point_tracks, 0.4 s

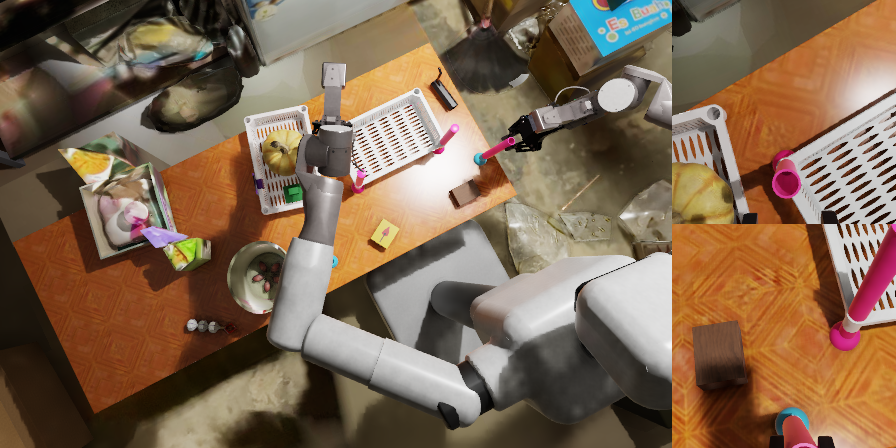R 427 -201 1137, -62 26 74, -29 -95 10, 20. L -7 -232 1069, 2 -39 92, 100 4 0, 38. Camera 1258, 0 -9 -100
0: (555.8, 122.1, 1.048)
1: (511.2, 150.2, 1.135)
2: (506.0, 135.3, 1.139)
10: (331.3, 134.8, 0.958)
11: (345.3, 124.5, 1.069)
12: (320.4, 123.4, 1.069)

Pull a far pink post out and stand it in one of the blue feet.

0: (540.2, 125.6, 1.030)
1: (499.8, 149.4, 1.131)
2: (497.1, 141.8, 1.132)
10: (331.3, 134.9, 0.958)
11: (345.2, 124.5, 1.069)
12: (320.3, 123.4, 1.069)
